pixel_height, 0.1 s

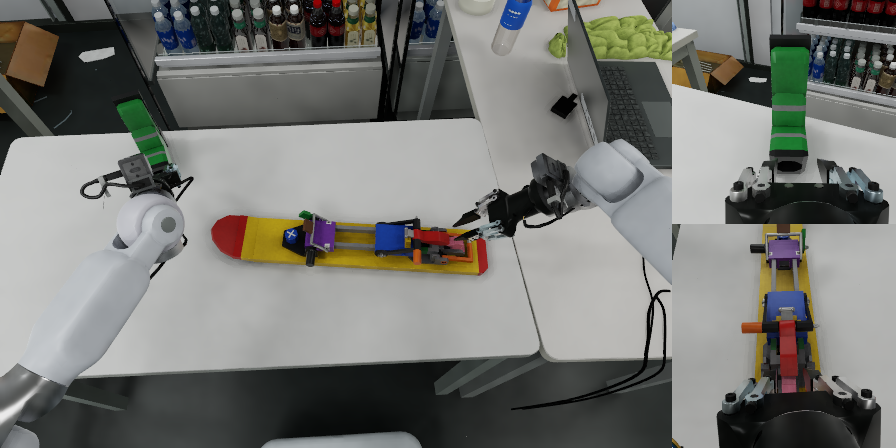R 243 797 404, -61 79 2, 6 2 100, 30. L -375 786 544, -29 61 74, 92 -2 38, 45. Camera 896, 0 88 47, 100 0 0

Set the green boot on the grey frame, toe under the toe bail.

R458232099500500500499 L154170102500499502501
